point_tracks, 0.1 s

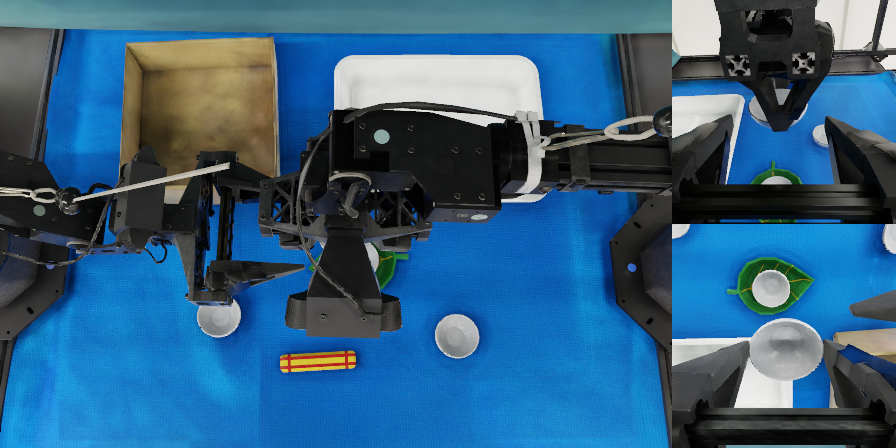R 9 9 607, 0 28 96, -100 -3 1, 55. L -42 7 602, 100 3 6, -2 97 -24, 69. Camera 798, 0 -28 -96
0: (347.1, 193.4, 0.492)
1: (381.2, 233.5, 0.607)
2: (308.2, 231.6, 0.607)
10: (174.5, 226.5, 0.595)
11: (292.8, 273.9, 0.591)
12: (295.9, 188.5, 0.613)

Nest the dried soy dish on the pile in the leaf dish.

0: (370.3, 200.2, 0.515)
1: (379.6, 238.9, 0.630)
2: (348.1, 234.5, 0.631)
10: (138.1, 228.8, 0.587)
11: (255.3, 284.1, 0.605)
12: (262.9, 198.0, 0.621)
